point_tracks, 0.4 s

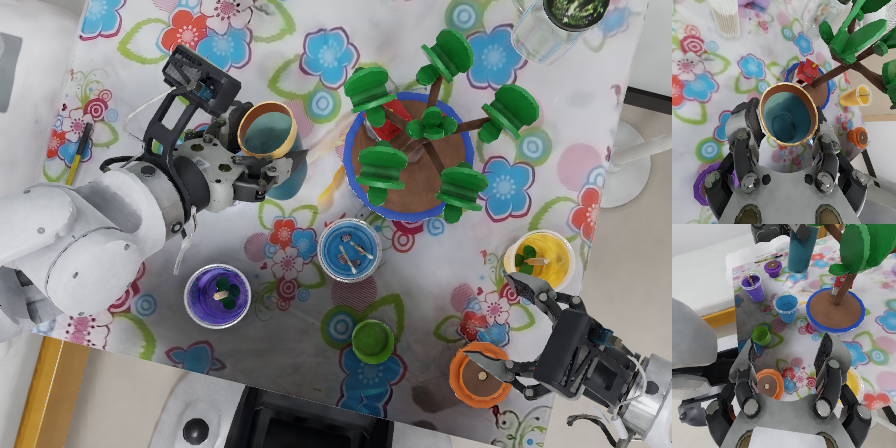R 160 96 674, -82 -39 42, 50 -85 16, 84. L -67 -89 688, 63 -44 64, 76 53 -38, 65. Camera 849, 2 -6 -100
0: (602.6, 371.9, 0.623)
1: (465.8, 359.8, 0.665)
2: (511.4, 272.4, 0.682)
10: (186.1, 186.6, 0.612)
11: (302.7, 160.2, 0.672)
12: (245.5, 122.5, 0.705)

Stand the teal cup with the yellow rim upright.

0: (602.4, 371.8, 0.623)
1: (465.6, 360.0, 0.665)
2: (511.3, 272.2, 0.682)
10: (191.7, 155.7, 0.649)
11: (293.1, 121.8, 0.714)
12: (243.5, 85.1, 0.728)
